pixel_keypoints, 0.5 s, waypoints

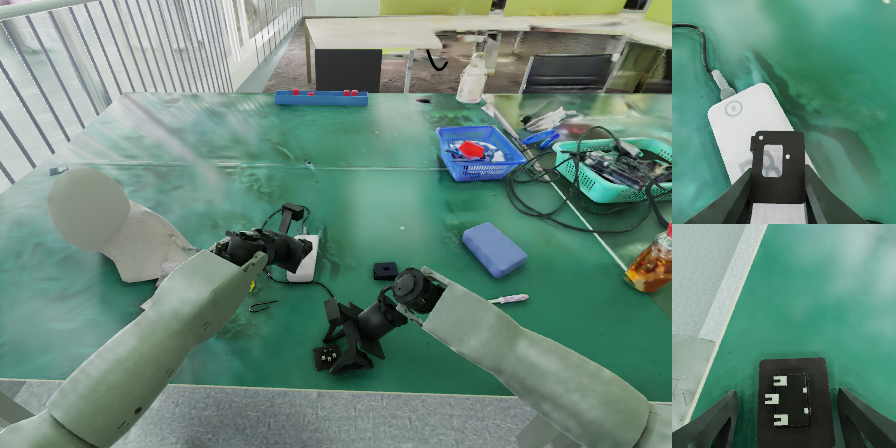R -7 253 646, -72 64 28, -20 -58 79, 62. L -86 61 795, 40 4 92, 86 32 -39, 30. Base. Camera 624, 0 -77 -64

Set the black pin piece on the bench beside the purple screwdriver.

R543643500501725496492665503 L440542504472542510465537496 B500500500
